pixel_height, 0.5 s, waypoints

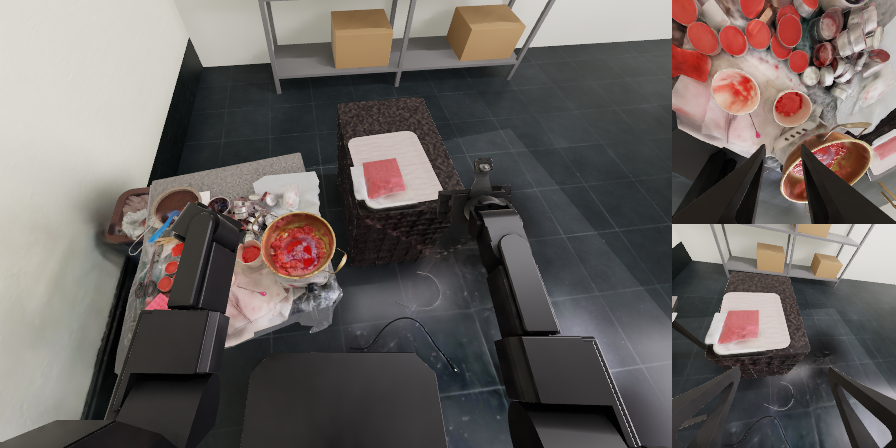R 302 519 384, 8 54 83, 99 -15 0, 99. L -240 593 272, 9 98 15, 44 -18 88, 39. Base. Camera 730, 0 87 50, 100 0 0

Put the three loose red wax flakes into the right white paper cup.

R464193210500500500500 L235250137500500500499 B500500500
